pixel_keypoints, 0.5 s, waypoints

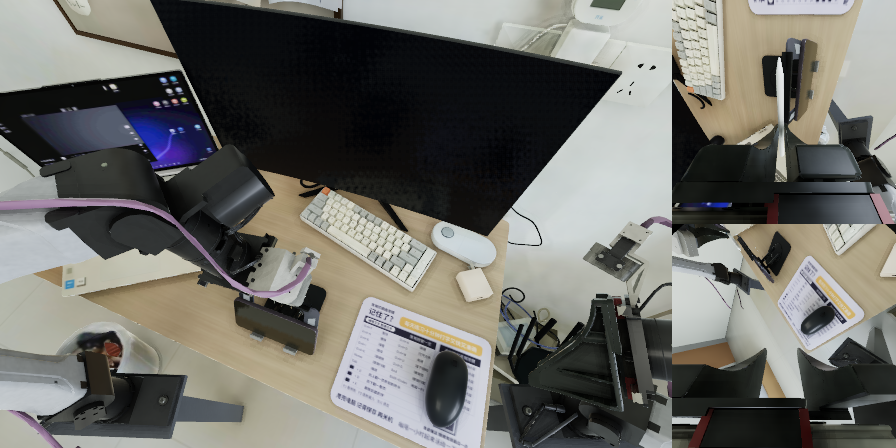R 246 171 362, -74 13 66, 67 10 73, 49. L -133 84 486, 36 49 80, -33 86 -39, 8. Camera 626, -1 -54 -84

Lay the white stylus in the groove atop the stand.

R857751500701726505711706496 L379546525425600523431584517
